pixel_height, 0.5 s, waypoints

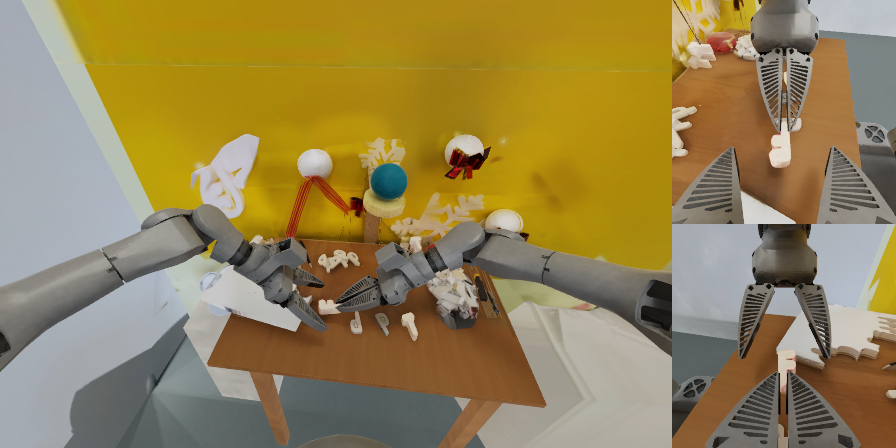R 14 568 431, -83 55 -7, -9 0 100, 9. L -37 566 429, 64 76 6, 9 0 -100, 119. Base. Camera 646, 0 59 81, 100 0 0

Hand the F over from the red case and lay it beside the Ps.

R342305078500500500498 L321305080500500500460 B500500500
